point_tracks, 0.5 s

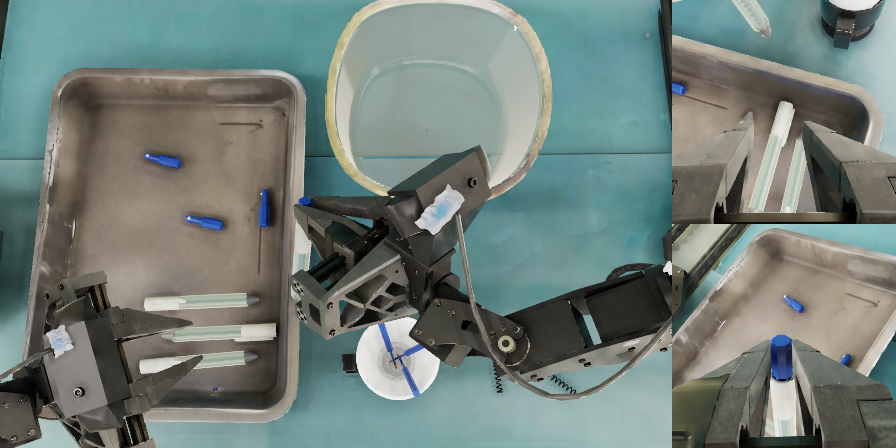R -22 -12 611, -67 -46 58, 74 -48 48, 10. L -134 107 648, 68 -13 72, 32 94 -13, 26. Camera 812, 0 -26 -97
0: (415.4, 282.0, 0.541)
1: (296.5, 218.2, 0.603)
2: (323.8, 201.3, 0.618)
10: (57.3, 383.0, 0.561)
11: (193.4, 369.2, 0.645)
12: (178.4, 319.6, 0.651)

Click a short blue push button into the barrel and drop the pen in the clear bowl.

0: (459.4, 181.3, 0.548)
1: (356.3, 138.1, 0.632)
2: (374.7, 133.8, 0.642)
10: (124.1, 351.9, 0.582)
11: (221.6, 356.1, 0.685)
12: (209.6, 310.4, 0.692)
